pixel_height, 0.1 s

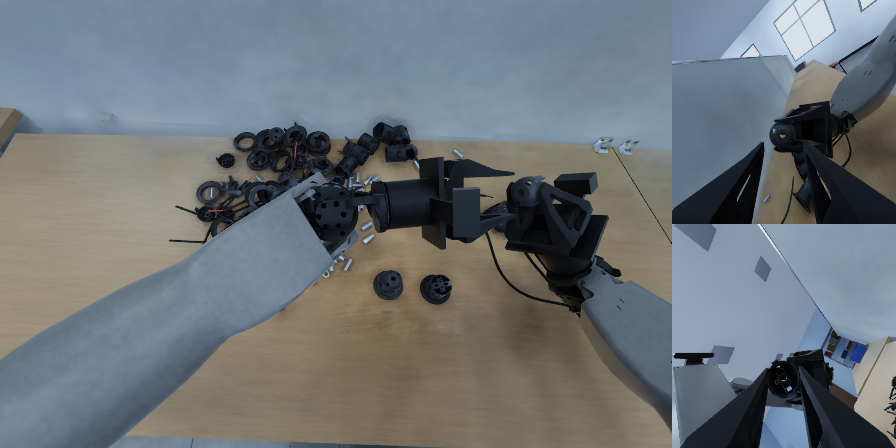R 231 321 190, -65 -67 35, -53 74 42, 35. L 198 320 186, 100 0 9, 8 57 -82, 47. Base. Head 0 62. Camera 573, -1 91 42, 100 1 0

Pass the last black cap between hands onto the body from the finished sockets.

R528193251500500500489 L508195252500500500499 B500500500 E500500
